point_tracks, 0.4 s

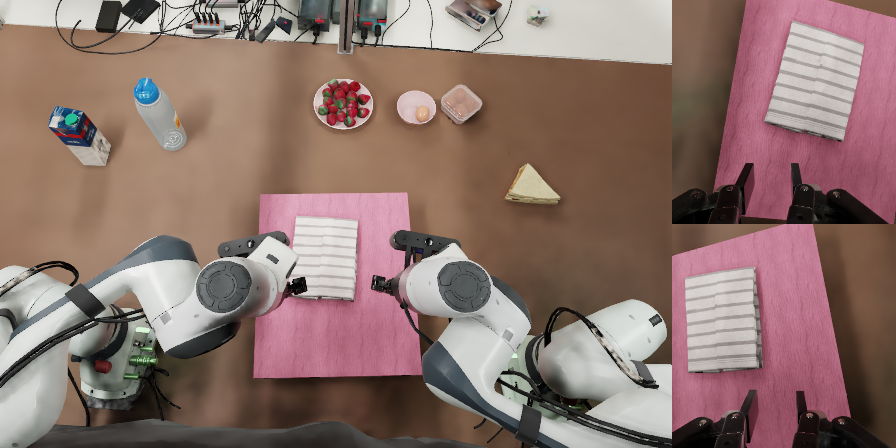R 122 133 979, -14 15 98, 98 19 11, 35. L -113 138 971, 10 16 98, 98 -21 -7, 34. Camera 1289, 2 -36 -93
0: (413.1, 288.1, 0.862)
1: (382.8, 287.1, 0.976)
2: (408.8, 291.9, 0.982)
10: (265.4, 290.9, 0.854)
11: (293.0, 289.8, 0.970)
12: (267.0, 295.2, 0.973)

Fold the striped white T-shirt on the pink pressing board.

0: (411.6, 287.2, 0.863)
1: (381.4, 286.7, 0.977)
2: (407.2, 291.5, 0.983)
10: (265.7, 290.5, 0.854)
11: (293.3, 289.3, 0.970)
12: (267.0, 294.8, 0.973)
